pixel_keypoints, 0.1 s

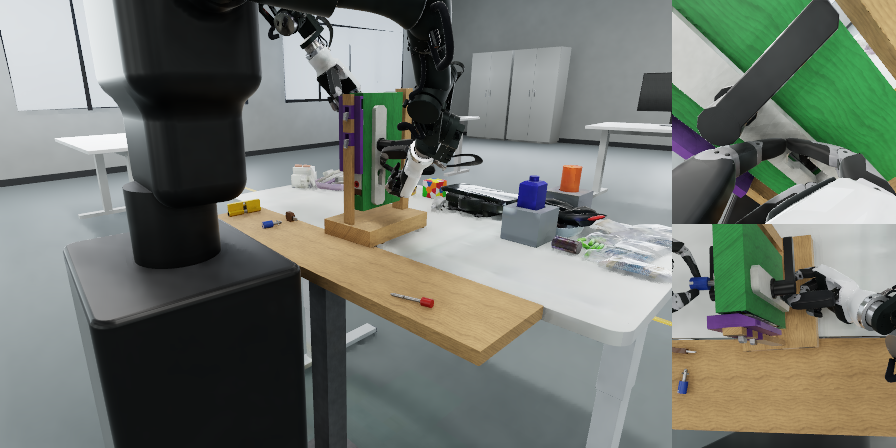R 105 -141 1007, -70 -20 68, 52 52 68, 0, tips -3 127 199, -4 148 204, -13 120 143, -34 125 145, -52 130 146. L 37 -271 1032, 24 91 -35, 70 8 71, 19, tips 11 117 205, 12 157 210, 20 120 144, 41 126 145, 59 131 145. Camera 348, -1 -95 -30

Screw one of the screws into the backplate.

R588418500i500499500 L504273498519333491513330504t500500500i500499500m500500500
